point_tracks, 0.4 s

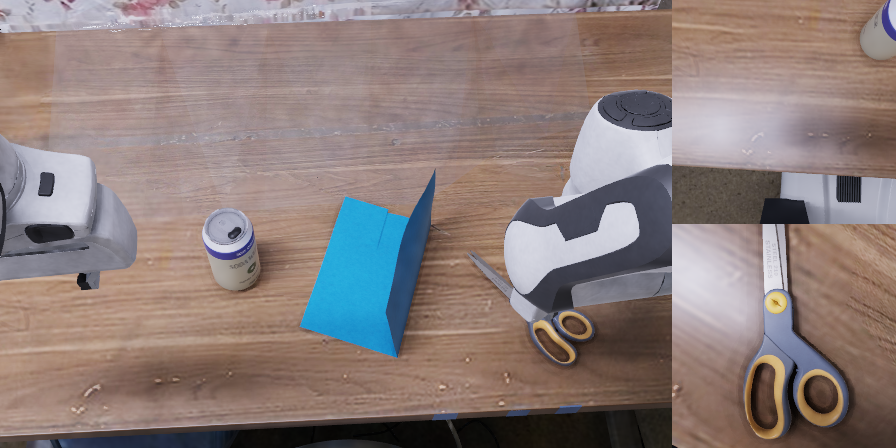R 285 77 823, 8 63 77, 82 -48 31, 78. L -269 52 623, 0 54 84, 99 -9 6, 78. Camera 863, 0 -54 -84
0: (599.3, 225.4, 0.730)
1: (547.3, 310.7, 0.808)
2: (606.5, 268.2, 0.838)
10: (-23.0, 207.6, 0.522)
11: (90.9, 277.0, 0.626)
12: (-21.0, 287.7, 0.620)

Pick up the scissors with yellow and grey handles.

0: (597.0, 230.6, 0.738)
1: (548.0, 315.8, 0.815)
2: (604.6, 271.4, 0.847)
